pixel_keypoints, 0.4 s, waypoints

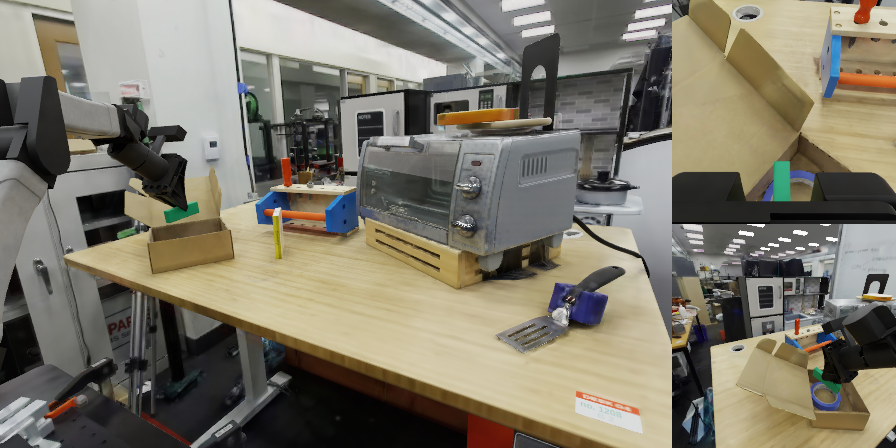R -369 -40 865, 37 40 84, 90 6 -43, 12. Camera 289, -6 -96 -27

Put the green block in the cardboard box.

R310471519346505513352506519
